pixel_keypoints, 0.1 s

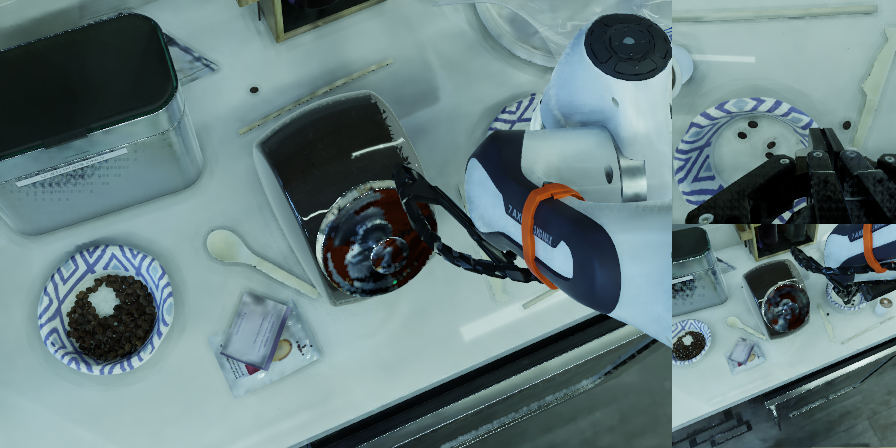R 229 -34 1110, 0 32 95, -90 41 -14, 6. Camera 1118, 0 -33 -94

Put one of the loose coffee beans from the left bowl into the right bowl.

R734328535717390531703401531
